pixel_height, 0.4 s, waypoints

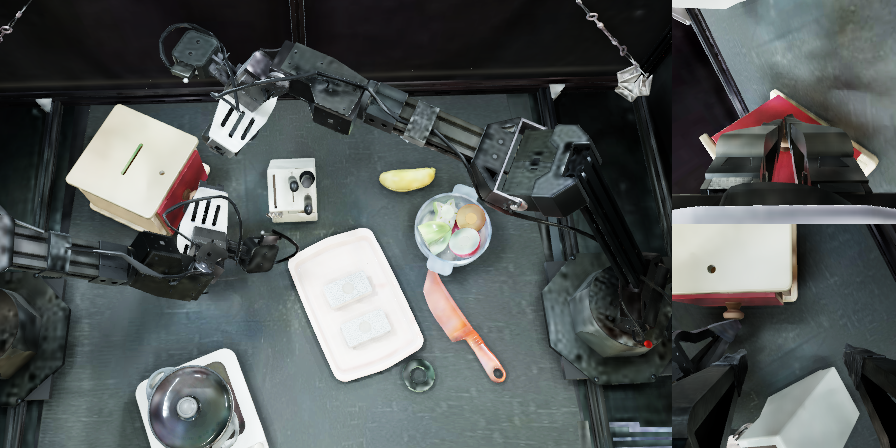R -150 828 470, -48 87 14, 40 7 91, 62. L -202 946 405, -10 64 76, -29 71 -64, 0. Camera 1007, 1 93 36, 100 -1 0

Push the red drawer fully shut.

R224129182499500501501 L194199058500499501500
